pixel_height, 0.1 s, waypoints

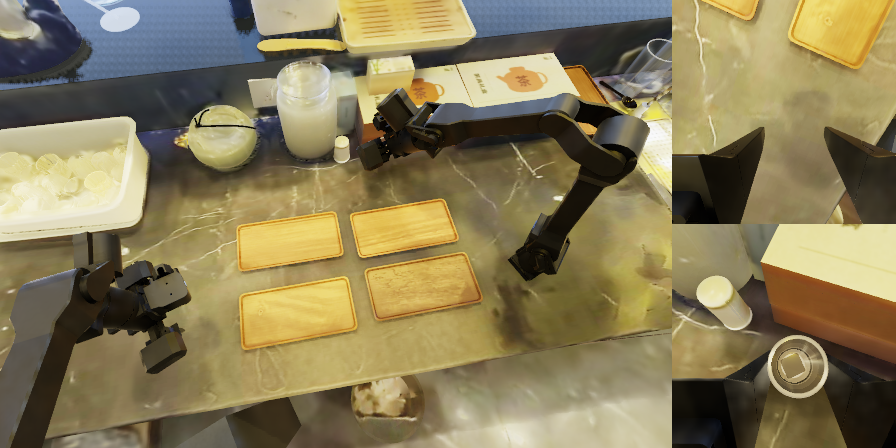R 122 662 525, -27 82 50, 87 -1 49, 36. L -307 626 98, 12 99 7, 53 0 -85, 56. Camera 732, 0 91 42, 100 0 0

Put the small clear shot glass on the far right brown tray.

R385158076500488500494 L172318106500500501501
